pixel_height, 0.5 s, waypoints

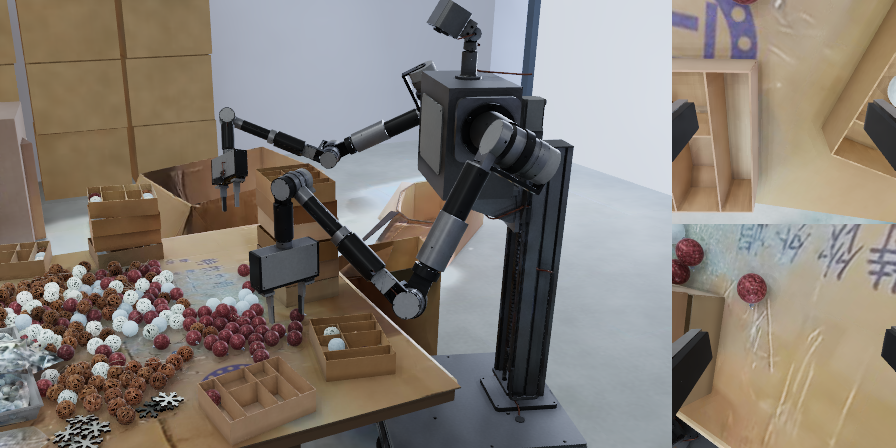R -331 696 2081, 6 87 -48, -62 41 67, 70. L -111 726 1407, 0 100 0, 81 0 58, 70. Camera 881, 0 34 94, 100 0 0

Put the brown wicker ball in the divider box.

done
